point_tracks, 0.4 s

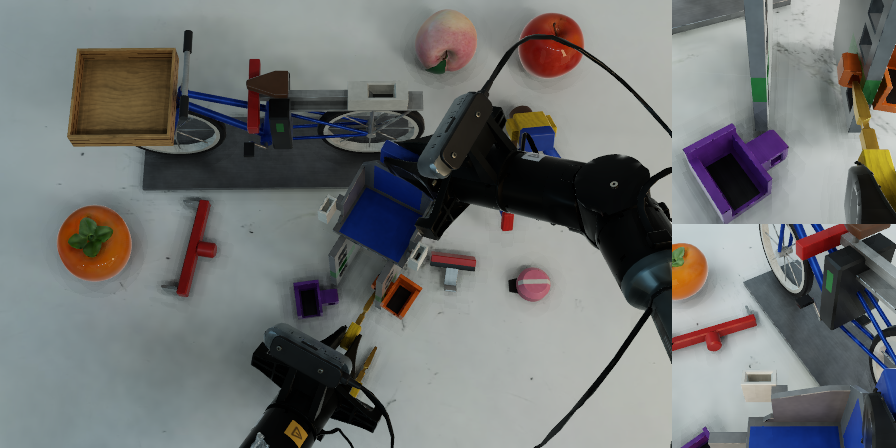R 66 -66 825, -74 -21 64, 50 -81 31, 14. L 12 128 897, 44 -53 72, 87 44 -21, 11. Camera 934, 0 -34 -94
0: (507.9, 179.6, 0.749)
1: (394.5, 171.4, 0.820)
2: (410.8, 144.9, 0.831)
10: (293.5, 420.3, 0.811)
11: (359.4, 349.3, 0.894)
12: (334.1, 335.6, 0.901)

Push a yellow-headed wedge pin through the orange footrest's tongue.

0: (511.7, 174.3, 0.755)
1: (404.0, 158.1, 0.830)
2: (414.0, 142.9, 0.836)
10: (304.7, 398.4, 0.817)
11: (364.7, 327.2, 0.901)
12: (348.6, 318.6, 0.905)
